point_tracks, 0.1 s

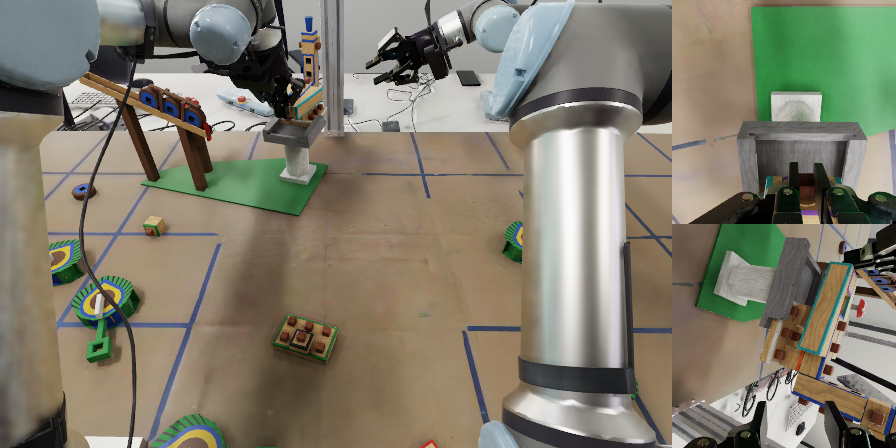R 92 -366 914, -86 30 41, -50 -52 -69, 43. L -120 -250 841, 10 51 85, -96 -18 22, 13. Camera 587, -1 -75 -67
0: (421.4, 48.6, 0.865)
1: (379.5, 82.9, 0.936)
2: (368.1, 61.9, 0.892)
10: (268.7, 64.8, 0.739)
11: (275.2, 110.9, 0.845)
12: (289.0, 112.7, 0.838)

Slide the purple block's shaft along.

0: (421.3, 48.7, 0.865)
1: (379.5, 83.0, 0.936)
2: (368.0, 61.9, 0.892)
10: (267.9, 64.5, 0.737)
11: (277.2, 111.0, 0.842)
12: (285.6, 112.0, 0.838)
